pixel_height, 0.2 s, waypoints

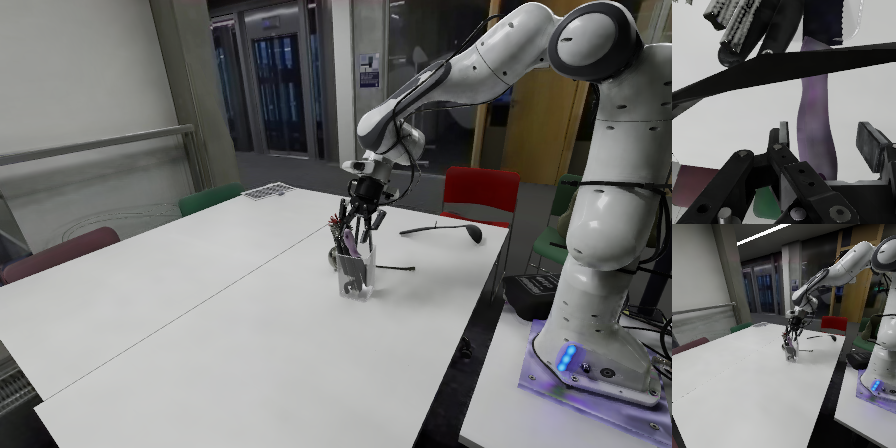R 29 409 810, -35 86 -38, 85 12 -52, 55. Camera 657, -2 41 91, 100 5 0

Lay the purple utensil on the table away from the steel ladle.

R350242234500498501499
